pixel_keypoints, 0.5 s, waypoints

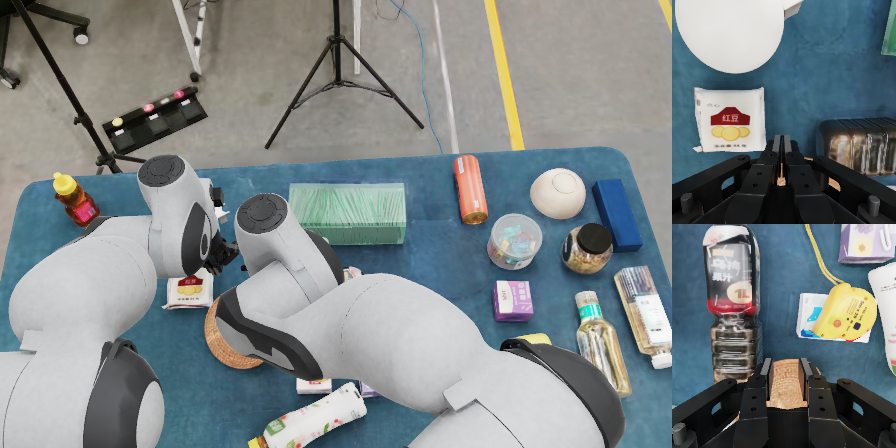R -89 143 1098, 3 48 87, 12 87 -48, 24. L -234 82 1182, 7 49 87, 100 -8 -3, 2. Camera 1178, -2 -49 -87

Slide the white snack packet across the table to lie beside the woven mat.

R443577501450604499452635501 L372545563391583558384583558
